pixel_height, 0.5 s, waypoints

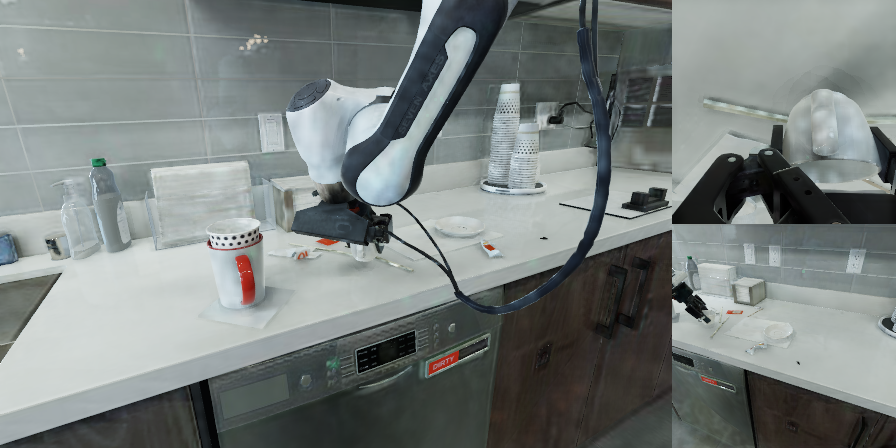R 51 263 660, 26 84 48, -87 -1 49, 62. Camera 310, -1 31 95, 100 4 0

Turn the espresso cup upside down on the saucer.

R387223080433525547483
